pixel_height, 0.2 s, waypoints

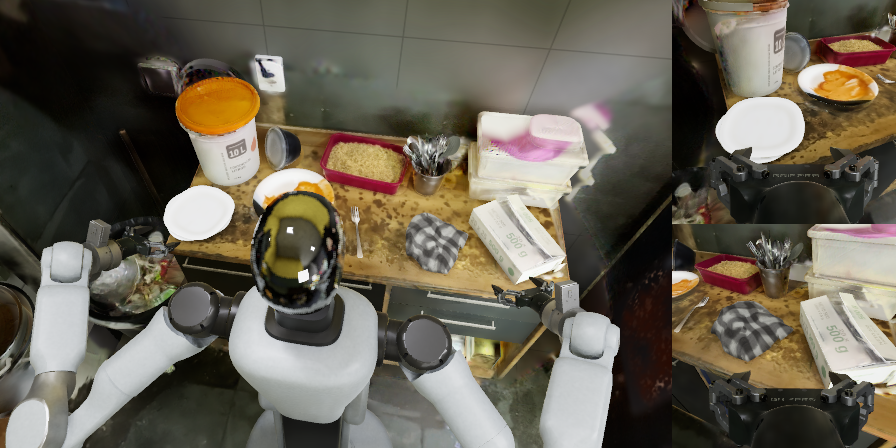R 450 1061 595, -19 60 78, 97 1 22, 102. L -473 1058 740, 42 59 69, 86 -2 -50, 102. Camera 1205, 0 81 59, 100 0 0

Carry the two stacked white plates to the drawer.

R509282139502498495492 L166235145503503504491
